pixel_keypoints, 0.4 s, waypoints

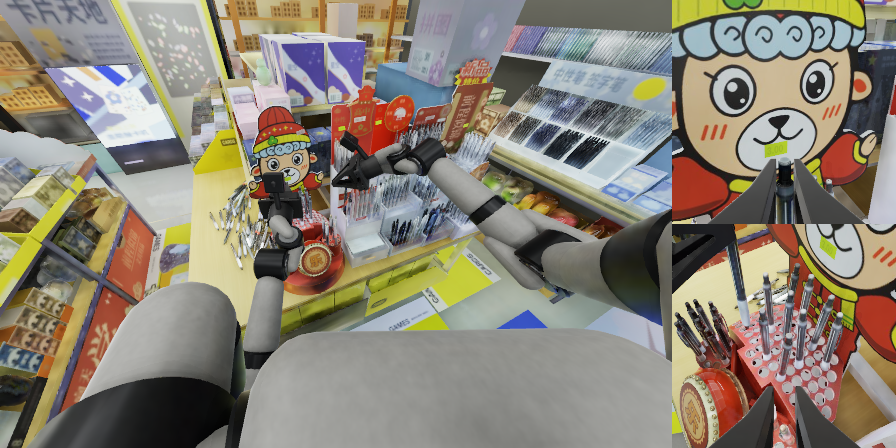R 0 -119 608, -85 29 43, 13 -69 71, 11. L -139 -103 579, -6 -77 64, 100 -3 6, 9. Base. Camera 676, 2 -71 -71

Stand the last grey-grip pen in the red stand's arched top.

R539413500499444495501433505 L447497517454448514446448515 B500500500
